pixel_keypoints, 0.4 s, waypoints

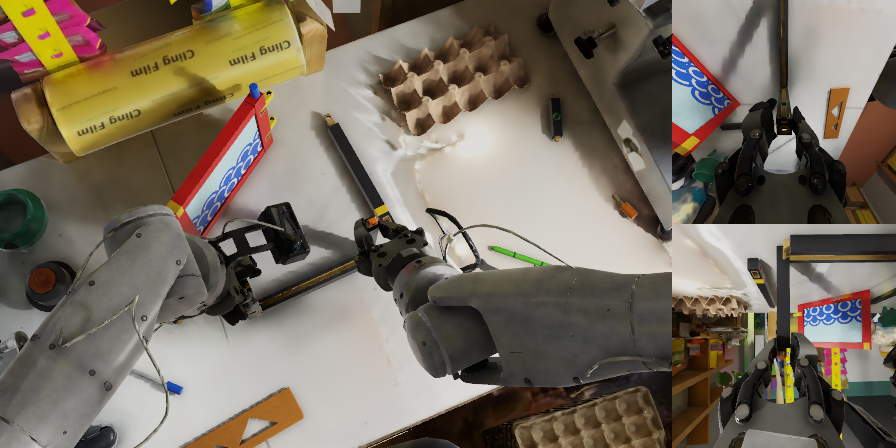R 49 10 967, -32 -40 86, -90 42 -14, 18. L -118 86 941, 24 18 95, 42 87 -27, 19. Camera 1063, 0 -30 -95

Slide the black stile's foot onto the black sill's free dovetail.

R577579499548512498531523500 L371585500413613502405588498
